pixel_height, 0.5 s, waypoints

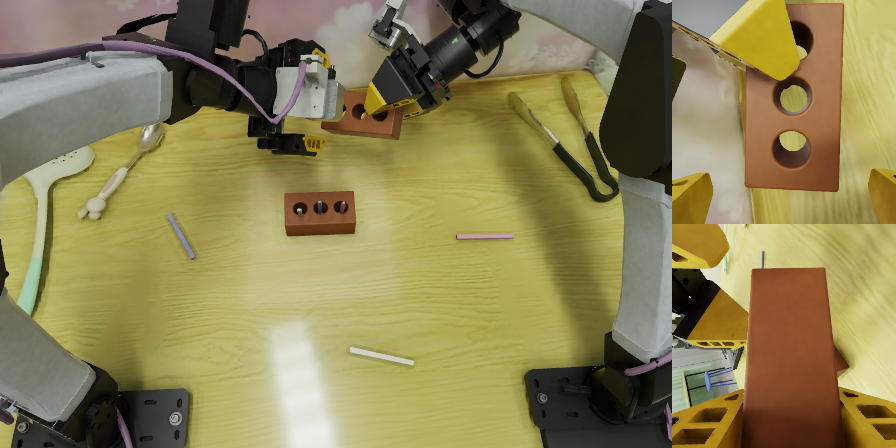R 66 497 406, -77 53 -36, 39 83 40, 39. L -11 490 404, 74 61 29, -8 51 -86, 80. Camera 634, 2 90 43, 100 -2 0

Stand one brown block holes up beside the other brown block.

R379109136500499499461 L339112123496505502501
